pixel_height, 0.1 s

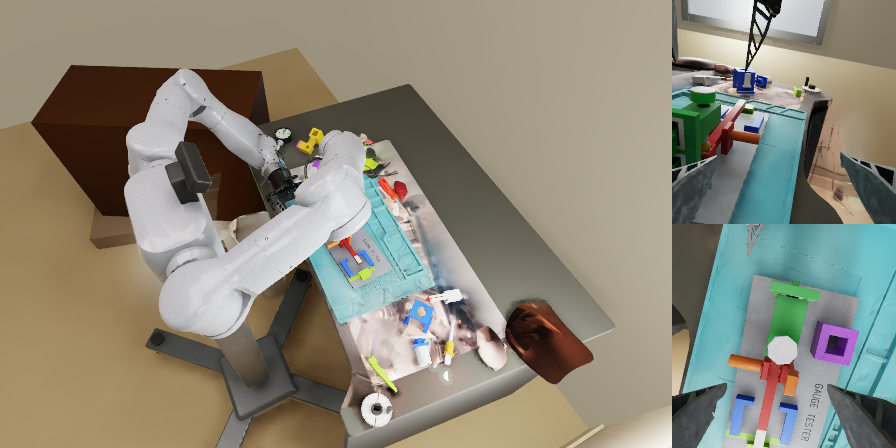R 10 979 723, 0 100 0, 76 0 65, 66. L -110 1030 761, 53 19 -83, -81 -18 -56, 82. Camera 1118, 0 82 57, 100 0 0

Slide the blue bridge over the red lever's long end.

R346219145500509500509 L300214088500500500501
